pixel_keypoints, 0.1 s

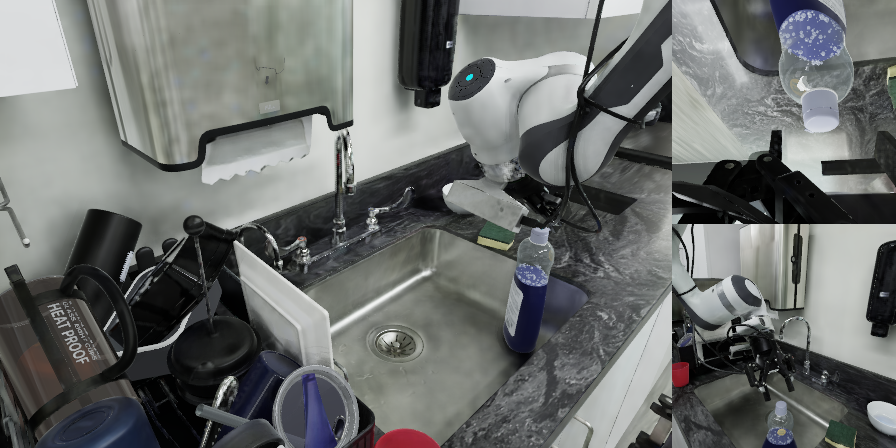R 365 -10 808, 55 53 65, -53 -38 76, 71. Camera 668, -2 -88 -47

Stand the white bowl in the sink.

R684394521719475523674447523
